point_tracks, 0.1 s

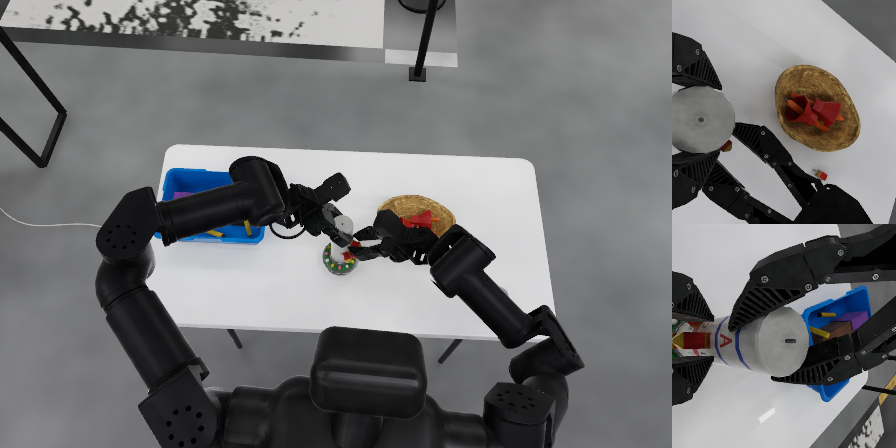R 54 52 1223, -65 5 76, 39 -83 39, 33. L 19 12 1185, 44 22 87, 36 84 -40, 56. Camera 1298, 1 -44 -90
0: (390.0, 242.8, 1.132)
1: (352.6, 252.2, 1.212)
2: (360.1, 235.2, 1.233)
10: (321.5, 217.8, 1.081)
11: (349.1, 241.3, 1.170)
12: (338.1, 216.3, 1.201)

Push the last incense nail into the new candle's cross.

0: (401.0, 245.0, 1.122)
1: (362.5, 254.5, 1.202)
2: (370.1, 236.9, 1.224)
10: (321.5, 218.7, 1.082)
11: (348.1, 240.0, 1.174)
12: (339.1, 219.3, 1.199)
